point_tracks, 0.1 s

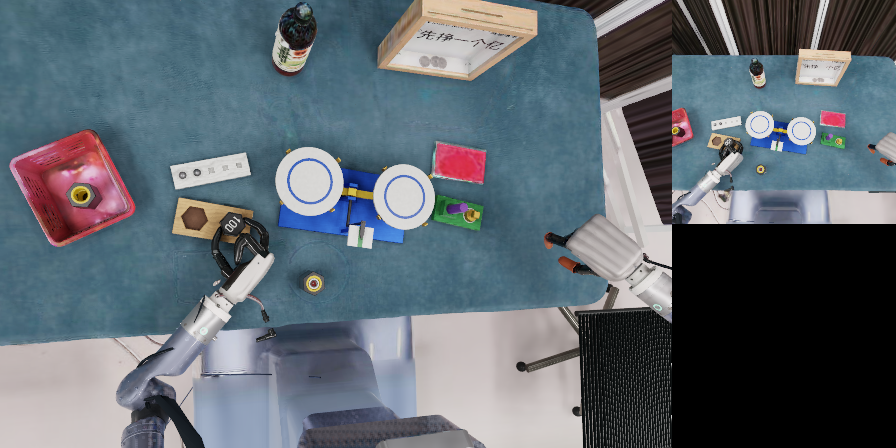R 417 55 873, -41 24 88, -69 -71 -13, 27, tips -13 97 122, -27 126 139, -29 76 89, -43 78 74, -58 79 61. L -187 4 833, -42 -78 46, 91 -33 26, 40, tips 7 92 124, 26 126 144, 23 80 76, 40 82 68, 57 81 60. Camera 894, 25 -5 -97
0: (616.2, 240.1, 0.768)
1: (564.0, 261.8, 0.876)
2: (548.3, 244.3, 0.870)
3: (-0.013, 0.097, 0.122)
4: (-0.027, 0.126, 0.139)
5: (-0.029, 0.076, 0.089)
6: (-0.043, 0.078, 0.074)
7: (-0.058, 0.079, 0.061)
10: (255.3, 282.0, 0.778)
11: (248.6, 220.6, 0.840)
12: (216.7, 231.7, 0.825)
13: (0.007, 0.092, 0.124)
14: (0.026, 0.126, 0.144)
15: (0.023, 0.080, 0.076)
16: (0.040, 0.082, 0.068)
17: (0.057, 0.081, 0.060)

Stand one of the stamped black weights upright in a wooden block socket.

0: (616.0, 240.0, 0.768)
1: (564.7, 262.7, 0.877)
2: (547.4, 243.3, 0.870)
3: (-0.013, 0.097, 0.121)
4: (-0.027, 0.125, 0.139)
10: (255.4, 282.4, 0.778)
11: (252.1, 219.9, 0.842)
12: (213.3, 233.3, 0.823)
13: (0.007, 0.091, 0.125)
